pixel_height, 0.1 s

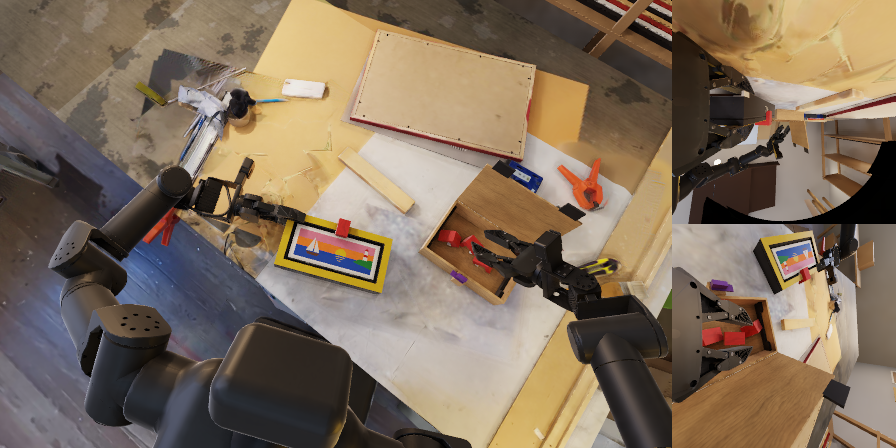R 372 857 221, -49 64 60, 77 0 63, 42. L -80 897 279, 97 14 -21, 14 -99 -3, 57. Camera 957, 1 96 29, 100 -1 0

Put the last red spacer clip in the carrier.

R483238101500500500501 L302221060500500500459
